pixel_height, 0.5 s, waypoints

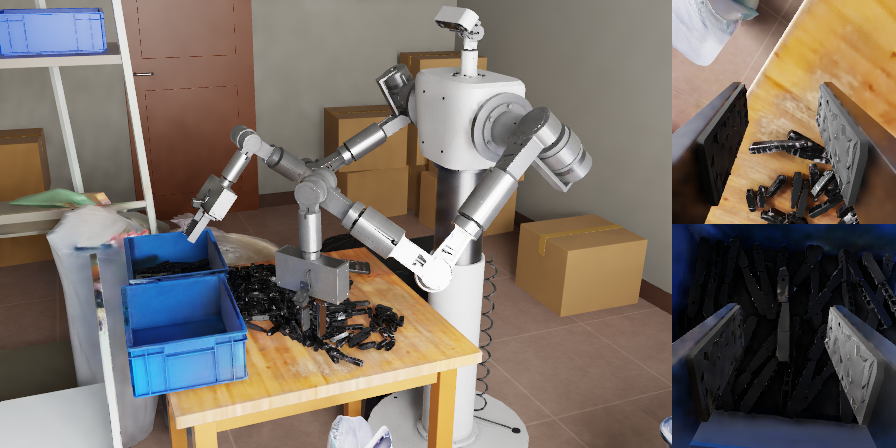R -416 727 1906, -56 80 -23, -38 0 93, 42. L -50 755 1404, 2 100 4, -82 -1 57, 35. Camera 906, 0 34 94, 100 0 0

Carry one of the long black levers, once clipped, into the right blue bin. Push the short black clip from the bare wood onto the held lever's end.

done
